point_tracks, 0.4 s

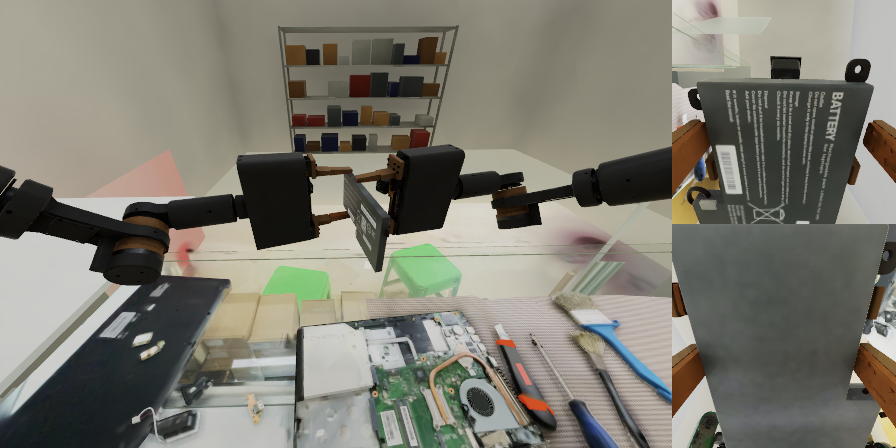R 41 -37 360, -97 15 -20, 1 82 57, 68. L 11 -49 374, 96 -15 23, 0 -83 -55, 72. Base. Camera 485, -1 -82 -57
0: (429.4, 191.3, 0.385)
1: (363.9, 174.5, 0.335)
2: (360.7, 223.5, 0.386)
10: (267.4, 203.8, 0.347)
11: (343.4, 167.1, 0.349)
12: (342.4, 218.1, 0.400)
base: (0.000, 0.000, 0.000)

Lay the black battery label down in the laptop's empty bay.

0: (429.4, 191.4, 0.385)
1: (363.6, 179.7, 0.340)
2: (361.0, 219.8, 0.381)
10: (244.1, 196.8, 0.331)
11: (324.0, 158.4, 0.332)
12: (325.5, 212.7, 0.383)
